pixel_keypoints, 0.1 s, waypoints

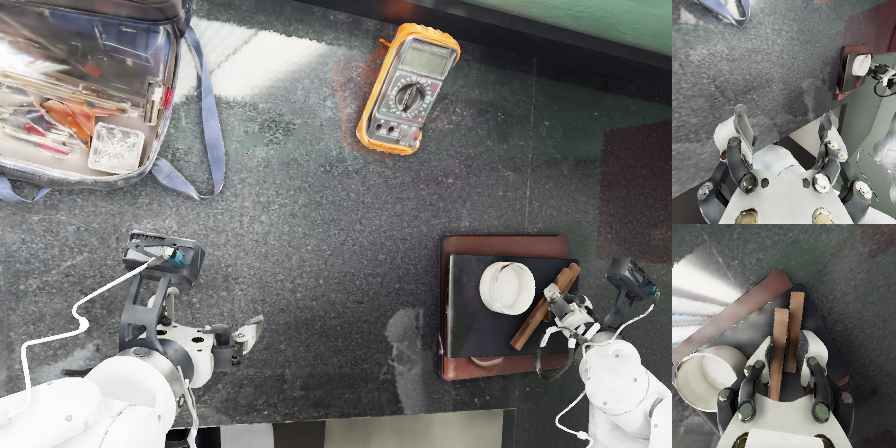R 356 115 1038, -8 -45 89, 75 56 35, 33. L -133 103 715, 23 -27 93, 97 13 -20, 89. Camera 840, 42 0 -91

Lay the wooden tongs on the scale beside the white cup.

R756675494711590492736622497 L329718500429651499333627500
